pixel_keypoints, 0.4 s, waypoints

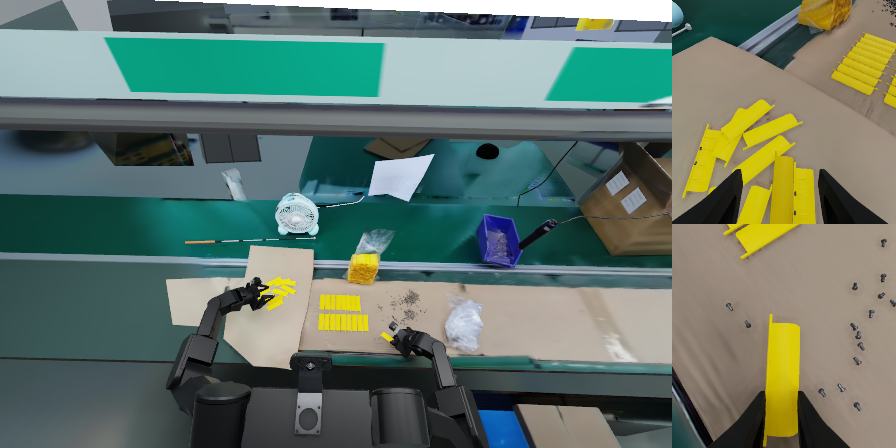R 240 484 1262, -46 26 85, 59 -62 51, 20. L -285 293 1304, 72 -4 69, 56 63 -55, 49. Camera 1264, 1 -67 -75

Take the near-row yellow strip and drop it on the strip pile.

R569652470546658468548651462 L416606481446618459442593471
